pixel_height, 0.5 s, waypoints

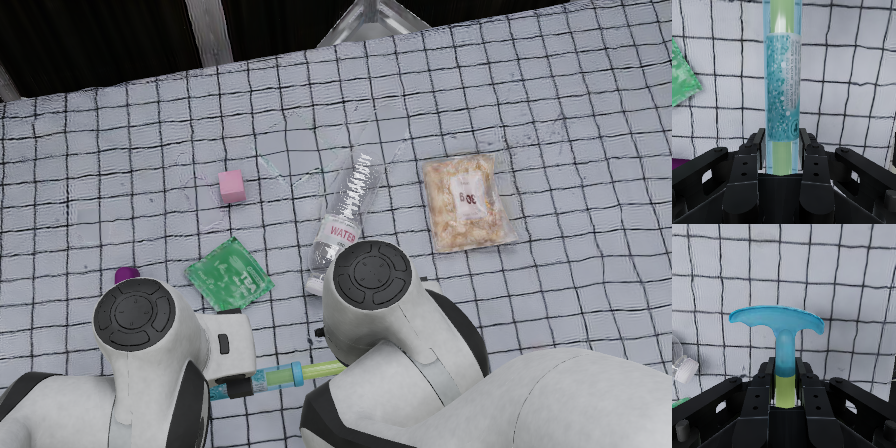R 30 1004 237, 0 100 0, 18 0 -98, 16. L -171 1000 200, 0 100 0, 18 0 -98, 28. Camera 1109, 0 92 39, 100 0 0

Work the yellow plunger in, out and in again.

R371359105499500500484 L195392109500500500472
